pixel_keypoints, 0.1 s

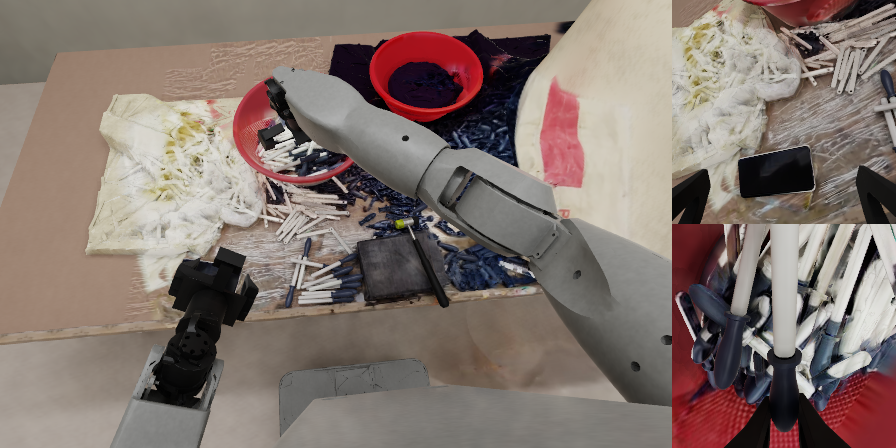R -71 -220 831, 9 16 98, -47 -86 18, 17. L -213 90 621, -8 -44 89, 88 39 27, 89. Base. Head -6 66. Camera 841, 0 -41 -91

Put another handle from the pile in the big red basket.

R464339519476379517473368514 L369638500413585499360557501 B500500500
